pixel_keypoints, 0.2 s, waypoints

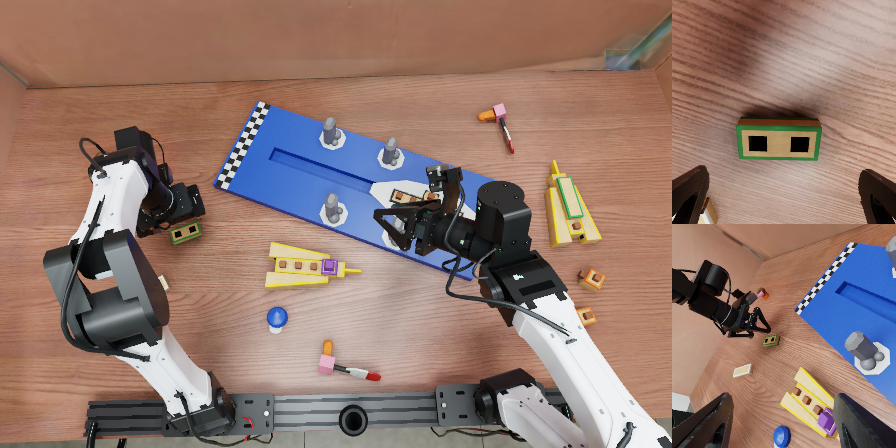R 86 -18 706, -80 -31 51, 58 -19 79, 57. L -324 -6 905, 0 33 94, 93 -36 12, 87. Camera 909, 0 -36 -93

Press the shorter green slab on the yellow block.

R625518499542490501564478496 L321467513370489510318516509
